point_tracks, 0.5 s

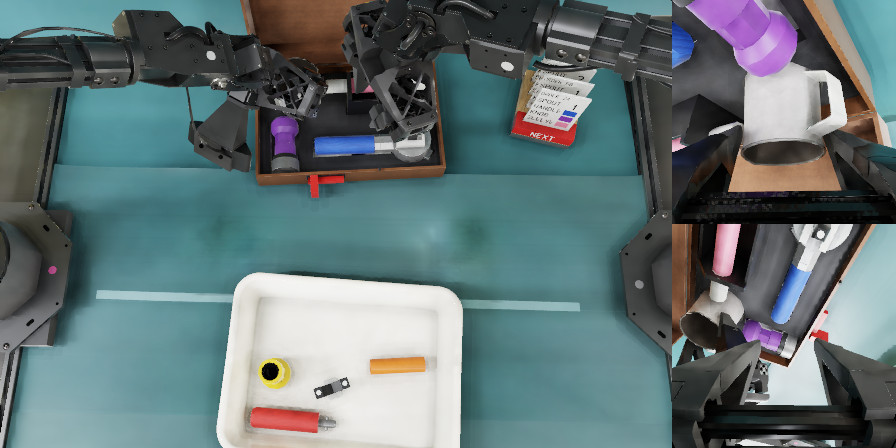R 42 -147 716, -20 22 95, 37 92 -14, 41. L -61 -196 826, 32 -11 94, -85 -47 24, 60. Camera 792, -2 -30 -95
0: (401.0, 53.2, 0.601)
1: (361.4, 80.2, 0.720)
2: (380.6, 125.3, 0.712)
10: (253.6, 72.4, 0.713)
11: (268.8, 72.3, 0.835)
12: (316.5, 96.2, 0.816)

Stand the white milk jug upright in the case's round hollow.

0: (375.6, 50.9, 0.541)
1: (336.9, 55.1, 0.656)
2: (380.4, 90.2, 0.664)
10: (260.5, 79.0, 0.713)
11: (280.9, 79.0, 0.831)
12: (307.4, 92.9, 0.824)
